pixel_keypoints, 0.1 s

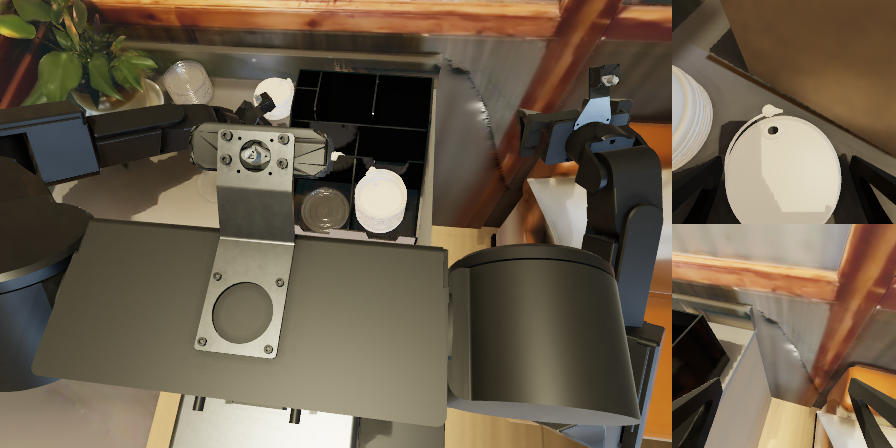R 334 -173 660, -10 -64 76, 99 -15 0, 99. L -129 -169 910, 66 4 75, 40 83 -39, 99. Base. Camera 773, -7 -40 -92

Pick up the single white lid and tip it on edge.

R760392500 L392365503450416501430349504 B500500500
